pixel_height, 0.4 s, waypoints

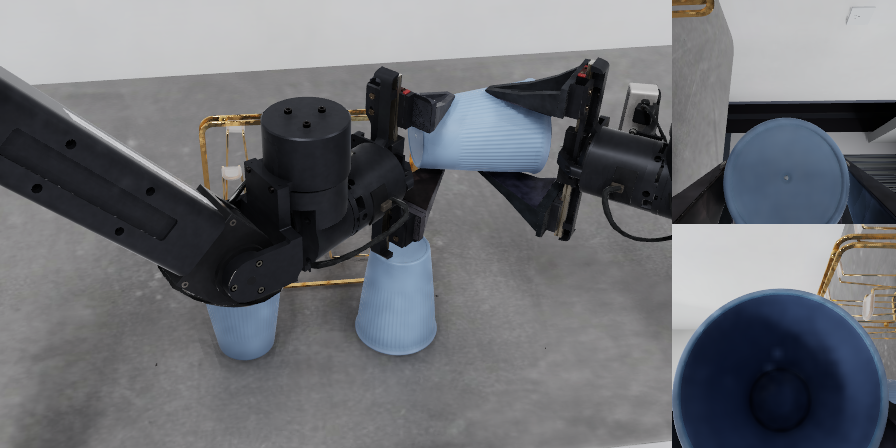R 138 370 617, -86 1 52, 0 100 -1, 75. L 92 369 613, 65 2 76, 2 -100 1, 64. Camera 598, 0 61 80, 100 0 0

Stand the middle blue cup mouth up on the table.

R493133228500500500460 L441135229500500500466
